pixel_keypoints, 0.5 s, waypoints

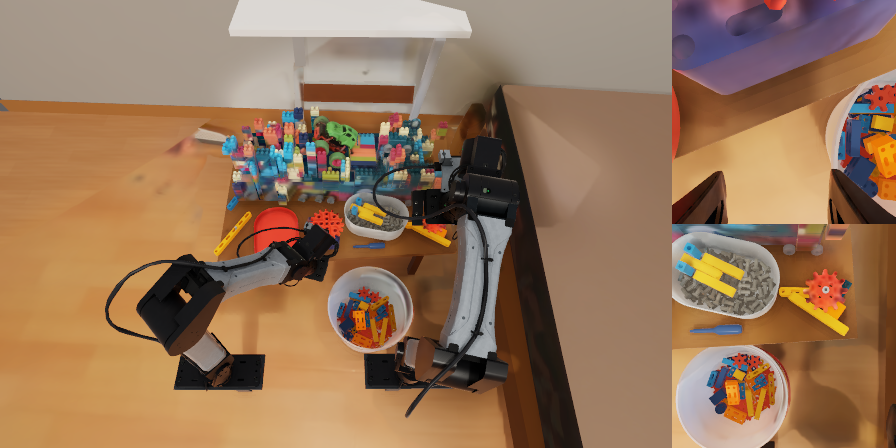R 218 -30 740, -1 3 100, 100 -2 1, 98. L -65 109 973, 12 9 99, 96 26 -14, 48. Camera 1233, 0 -50 -86

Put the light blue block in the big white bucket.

R624472500 L388507502422505496404494500
